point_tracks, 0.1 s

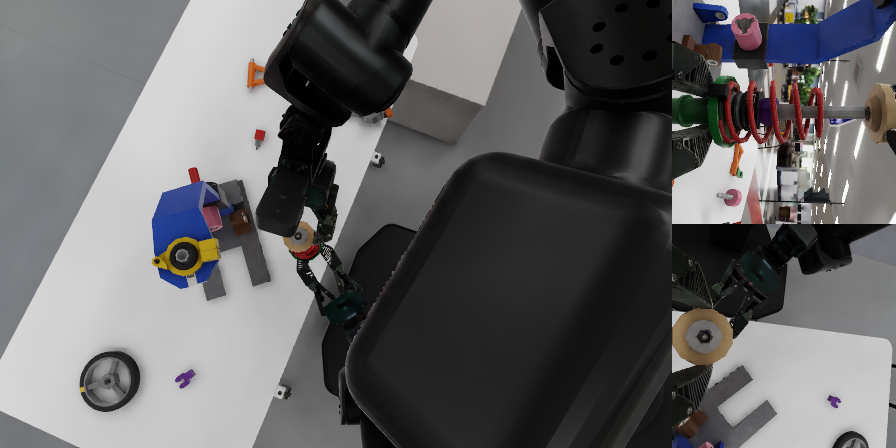R -62 20 694, -13 60 79, -96 -28 6, 52. L -59 50 851, -55 -83 13, 84 -54 8, 26. Camera 958, 0 -18 -98
0: (303.3, 188.6, 0.598)
1: (319.1, 242.3, 0.692)
2: (278.2, 230.1, 0.696)
10: (339.4, 298.1, 0.835)
11: (316.8, 242.2, 0.853)
12: (298.0, 254.3, 0.849)

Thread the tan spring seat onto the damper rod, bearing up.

0: (302.7, 188.9, 0.600)
1: (307.2, 239.2, 0.694)
2: (289.5, 234.0, 0.696)
10: (339.5, 298.1, 0.835)
11: (311.5, 245.6, 0.852)
12: (303.3, 250.9, 0.850)
